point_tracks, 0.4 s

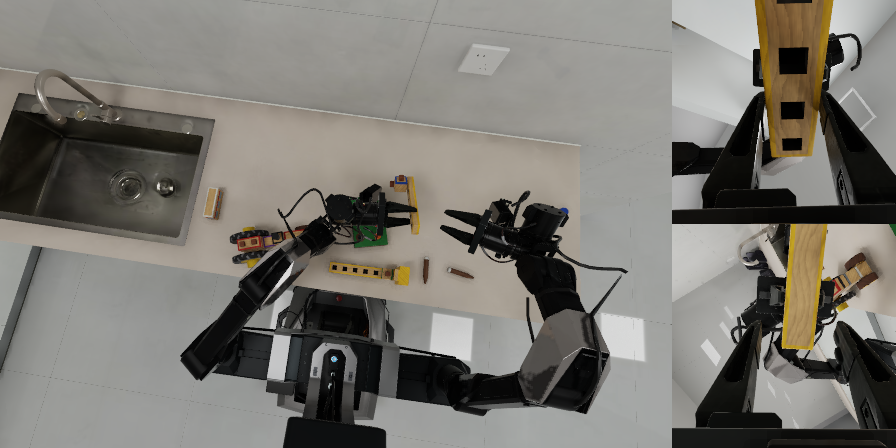R 262 -4 694, -83 -36 42, 8 66 74, 47. L 179 -19 724, 99 4 -11, -5 -72 -70, 31. Camera 950, -1 -19 -98
0: (503.4, 242.4, 0.644)
1: (451.3, 212.3, 0.669)
2: (445.6, 231.5, 0.719)
10: (360.1, 214.7, 0.737)
11: (410.9, 208.4, 0.706)
12: (408.4, 223.8, 0.742)

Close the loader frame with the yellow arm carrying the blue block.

0: (503.5, 242.3, 0.644)
1: (451.3, 212.3, 0.669)
2: (445.7, 231.6, 0.719)
10: (369.0, 218.1, 0.726)
11: (420.3, 220.6, 0.695)
12: (419.2, 226.3, 0.710)
